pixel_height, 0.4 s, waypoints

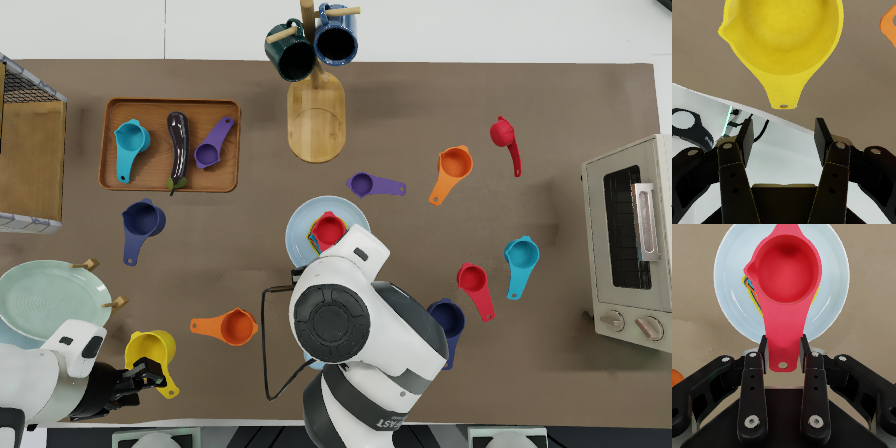R -6 649 -7, -2 99 14, 100 0 10, 33. L -342 653 -232, 23 91 -35, 84 -1 54, 55. Camera 753, 0 99 11, 100 0 0

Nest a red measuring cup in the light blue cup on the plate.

R332268101499499500467 L148390102500500500499
